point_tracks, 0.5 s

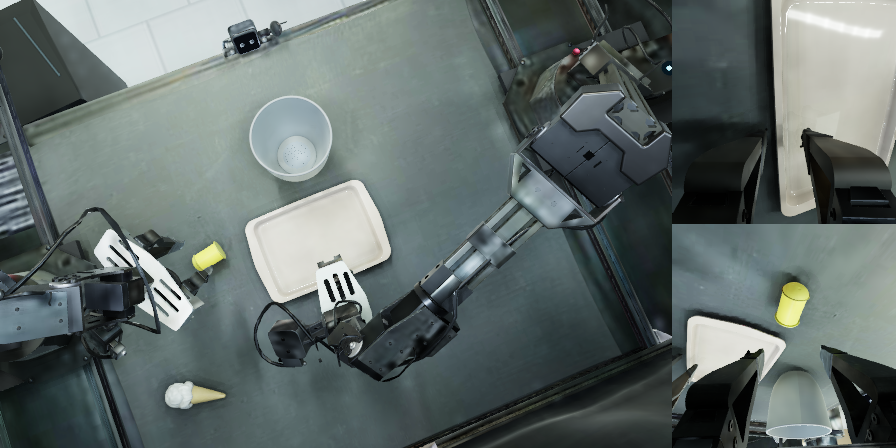R -213 52 644, 23 -11 97, -74 -67 10, 49. L 4 92 712, -19 -27 94, -32 -89 -32, 25. Camera 744, 1 -11 -99
0: (137.6, 277.9, 0.528)
1: (208.8, 274.9, 0.640)
2: (175.6, 243.2, 0.647)
10: (355.9, 314.6, 0.599)
11: (334.3, 268.6, 0.705)
12: (342.9, 291.8, 0.720)

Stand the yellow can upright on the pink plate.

0: (136.9, 281.9, 0.538)
1: (203.5, 279.7, 0.653)
2: (174.1, 243.4, 0.655)
10: (359.1, 314.1, 0.612)
11: (338.0, 267.4, 0.717)
12: (346.9, 290.4, 0.732)
